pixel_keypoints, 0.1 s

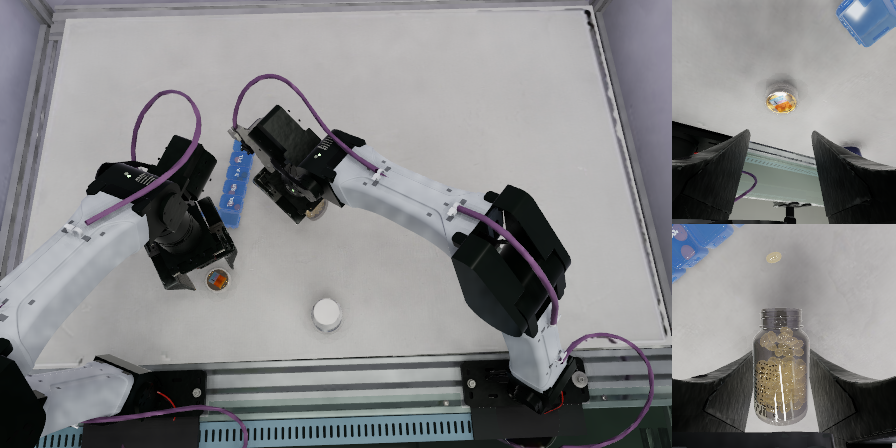R -61 -45 810, -32 2 95, 64 -73 23, 48. L -204 74 739, -1 31 95, 87 -46 16, 64. Camera 795, 0 -30 -95

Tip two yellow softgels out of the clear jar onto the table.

R490457492459480495478449491 L351541500396552499350587501
